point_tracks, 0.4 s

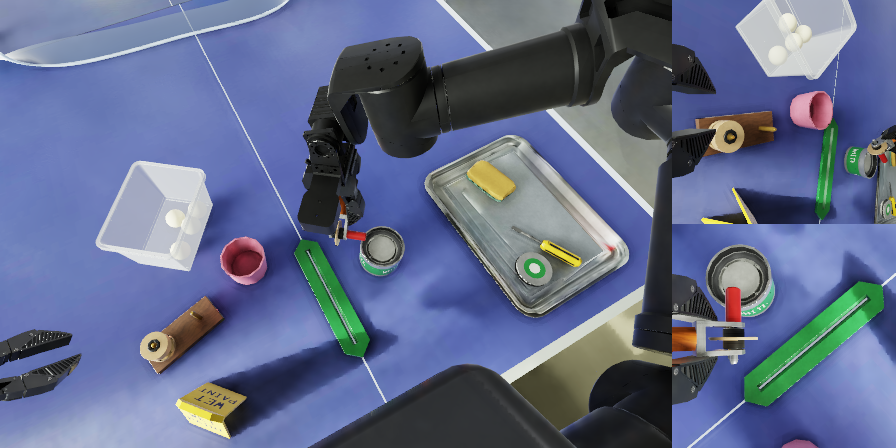R 8 -17 697, 10 45 89, -97 -15 18, 33. L -419 198 577, 56 -9 83, 62 71 -34, 34. Camera 756, 0 -43 -90
0: (333.7, 180.0, 0.590)
1: (354.1, 217.2, 0.692)
2: (326.7, 213.2, 0.702)
10: (-41.8, 386.6, 0.477)
11: (72.6, 366.2, 0.567)
12: (59.8, 337.7, 0.586)

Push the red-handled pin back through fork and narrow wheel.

0: (309.0, 196.6, 0.613)
1: (320.3, 225.9, 0.722)
2: (310.3, 228.4, 0.721)
10: (-41.8, 386.7, 0.477)
11: (72.7, 366.2, 0.567)
12: (59.8, 337.7, 0.586)
